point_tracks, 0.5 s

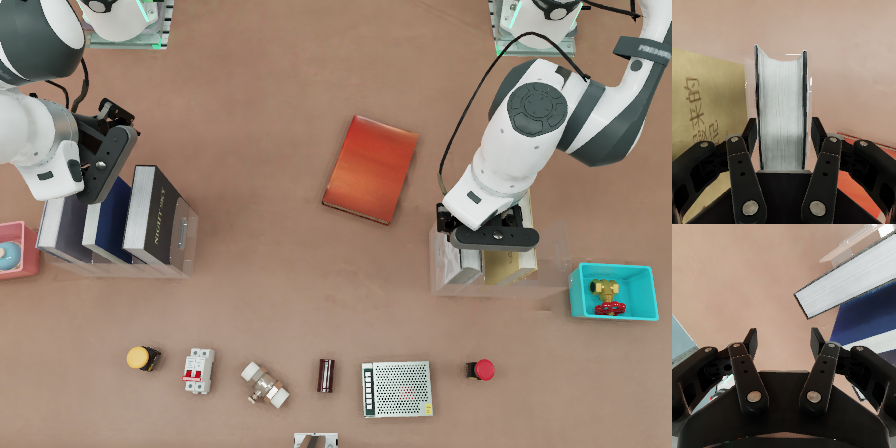R -362 -133 843, 16 -7 98, -53 84 14, 59. L 235 22 888, -1 46 89, -100 -5 2, 57. Camera 1045, 0 -31 -95
0: (77.7, 139.7, 0.725)
1: (136.0, 126.8, 0.838)
2: (114.3, 166.5, 0.849)
10: (484.4, 203.1, 0.781)
11: (445.0, 235.0, 0.888)
12: (487.4, 237.0, 0.887)

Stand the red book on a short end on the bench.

0: (77.9, 139.8, 0.725)
1: (136.1, 126.8, 0.838)
2: (114.3, 166.7, 0.849)
10: (485.4, 200.6, 0.783)
11: (446.8, 232.5, 0.891)
12: (489.1, 234.0, 0.889)
